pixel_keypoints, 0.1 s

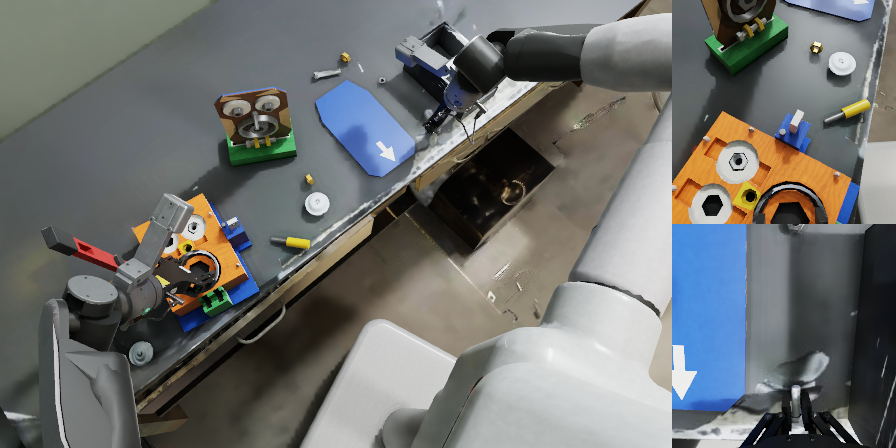R 201 -195 1070, -9 22 97, 76 -62 21, 9. L -240 77 902, 25 -13 96, 87 47 -16, 48. Camera 965, 0 -32 -95

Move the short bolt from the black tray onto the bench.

R616317500591365499605349501 L321593503383585500340548504
